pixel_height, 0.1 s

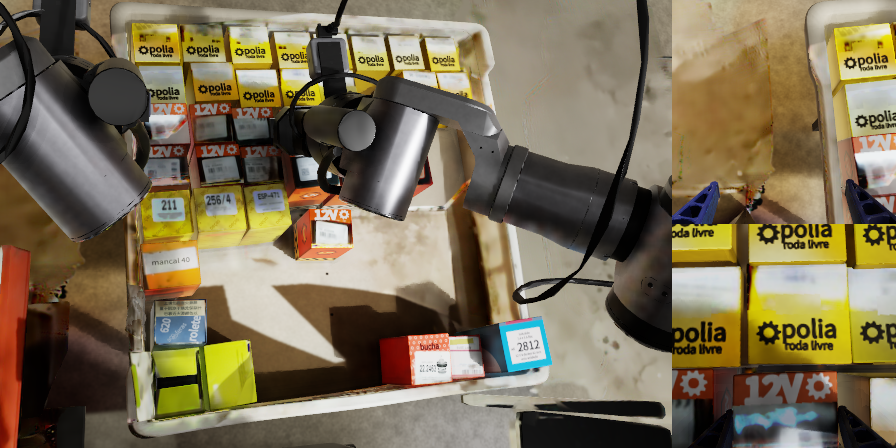R 198 759 339, -10 87 49, 98 0 19, 56. L -67 657 301, -4 83 56, 100 -1 7, 70. Camera 845, 30 92 25, 95 -31 0

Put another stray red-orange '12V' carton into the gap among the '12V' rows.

R302124089500500500505 L079090188500500500499
